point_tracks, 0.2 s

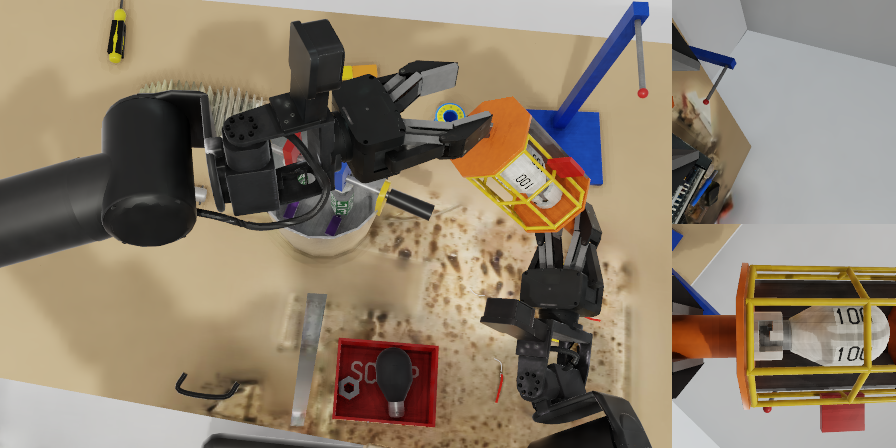R 286 -12 904, 17 -96 21, 70 -3 -72, 30. L 119 -115 689, 93 -30 20, 36 77 -52, 60. Camera 1087, 0 -27 -96
0: (559.1, 311.4, 0.879)
1: (551.5, 215.3, 0.922)
2: (589.1, 213.7, 0.886)
10: (344.0, 135.7, 0.664)
11: (483.6, 130.5, 0.668)
12: (445.0, 72.0, 0.710)

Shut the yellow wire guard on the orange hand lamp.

0: (565.4, 307.9, 0.919)
1: (564.5, 214.0, 0.946)
2: (580.5, 214.1, 0.935)
10: (344.1, 135.9, 0.664)
11: (483.8, 130.7, 0.668)
12: (444.8, 71.8, 0.710)
